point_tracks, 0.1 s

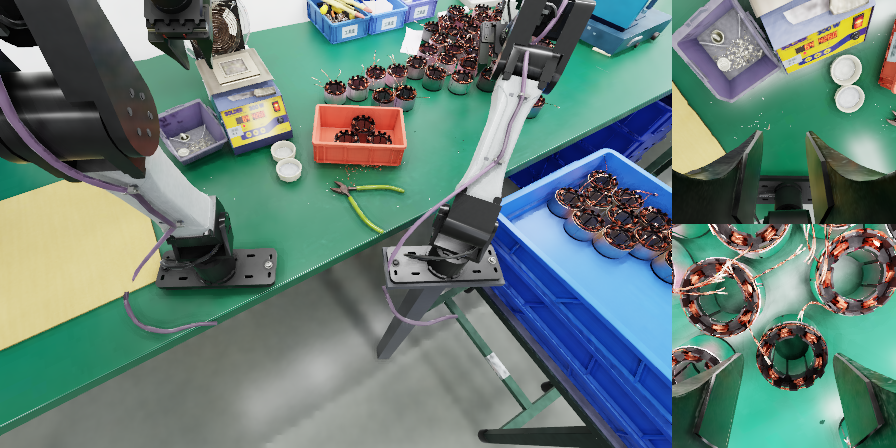R 417 -408 869, 0 0 100, 100 6 0, 74. L -226 -269 528, -5 8 100, 100 -3 5, 34. Camera 544, 2 -54 -84
0: (517.2, 47.1, 0.749)
1: (474.6, 70.4, 0.869)
2: (509.6, 72.6, 0.870)
10: (160.8, 1.9, 0.409)
11: (213.9, 58.0, 0.530)
12: (179.7, 58.2, 0.527)

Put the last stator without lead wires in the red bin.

0: (514.3, 51.0, 0.761)
1: (473.0, 73.3, 0.881)
2: (508.4, 75.5, 0.880)
10: (160.7, 1.8, 0.409)
11: (213.9, 58.0, 0.530)
12: (179.7, 58.2, 0.527)
